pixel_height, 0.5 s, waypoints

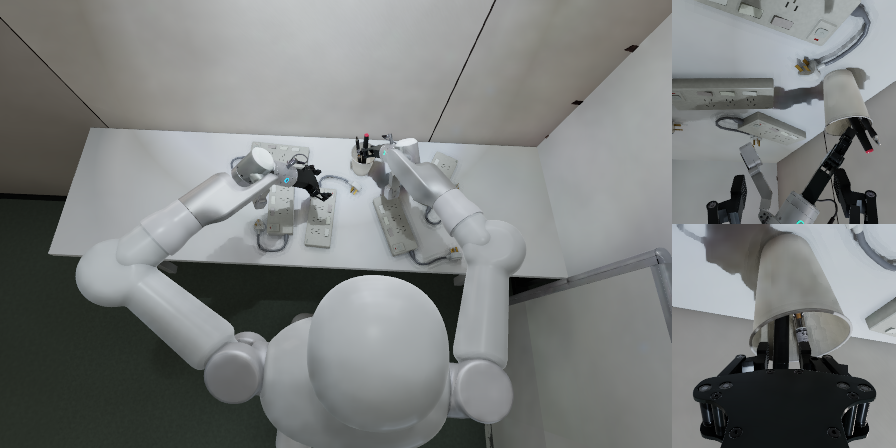R 128 1005 637, -31 76 56, -92 -10 -38, 26. L -26 889 450, 58 78 25, -39 0 92, 71. Camera 1132, 2 94 35, 100 -2 0

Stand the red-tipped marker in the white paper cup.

R379151173500500500503 L322184243
